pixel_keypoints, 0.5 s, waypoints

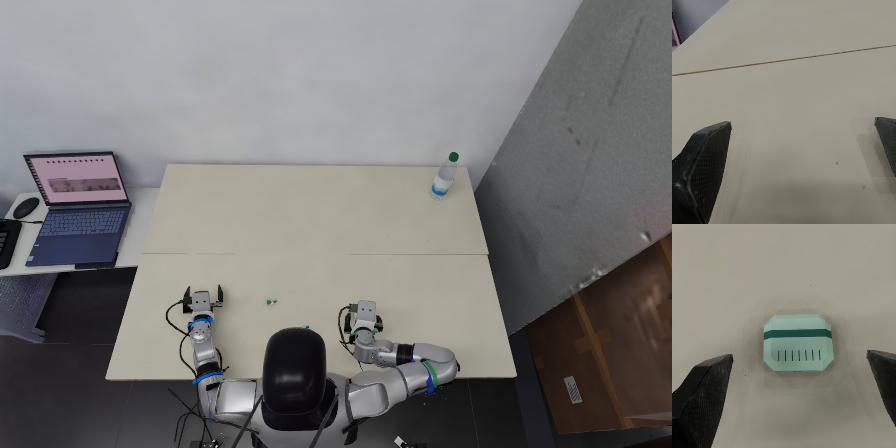R 81 277 1115, 5 -23 97, 99 10 -3, 74. L -417 204 1178, -19 -70 69, 96 0 26, 82. Camera 1150, 2 -52 -85

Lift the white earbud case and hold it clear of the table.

R528664544510632540542638540 L367646500
